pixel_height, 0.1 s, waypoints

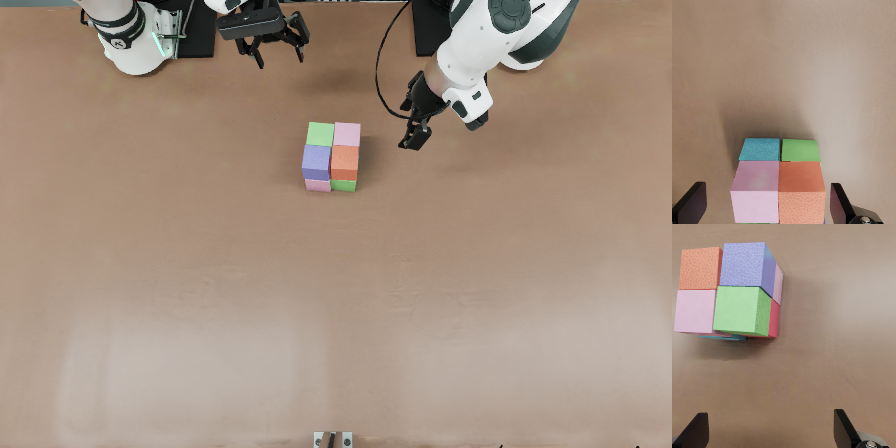R -128 804 653, 21 95 -22, -98 21 0, 89. L 131 827 504, -30 95 2, -9 0 -100, 89. Camera 1034, -1 94 33, 100 1 0

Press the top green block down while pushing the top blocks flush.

R286066225500500500460 L401129206500500501499
